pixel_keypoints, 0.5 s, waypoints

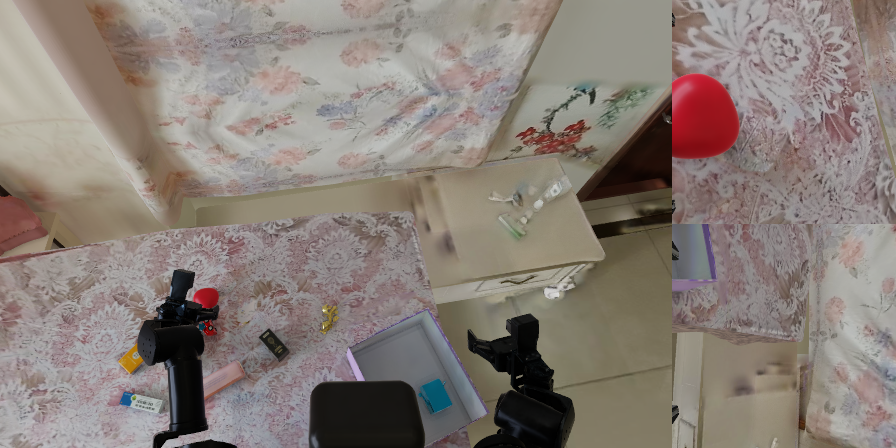R 361 248 1147, -23 -39 89, 97 -19 16, 94. L -386 224 1357, 13 -11 99, 97 24 -10, 107. Camera 1359, 1 -47 -88

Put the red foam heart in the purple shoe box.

R678702500627663499672645501 L352630527391620524350604525
